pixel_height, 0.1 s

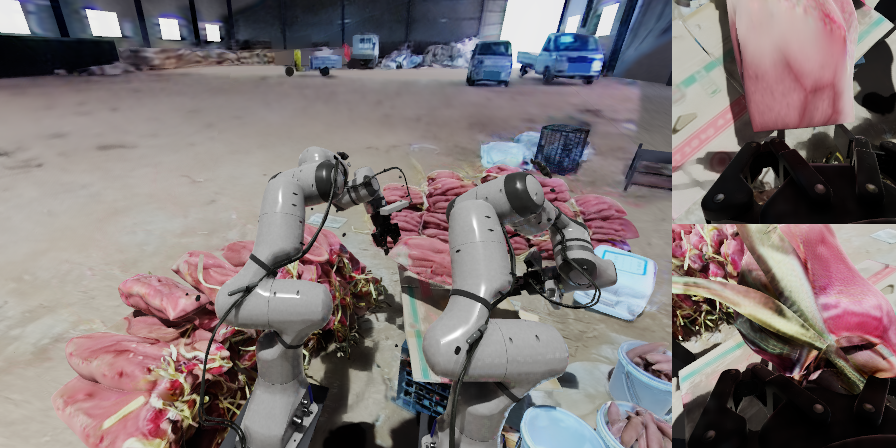R 534 729 939, -76 50 42, 59 24 77, 89. L 227 700 1150, 36 84 -40, -73 -1 -69, 62. Camera 883, 0 45 89, 100 0 0

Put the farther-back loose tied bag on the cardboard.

R489283164503494512499 L409256173495495495500
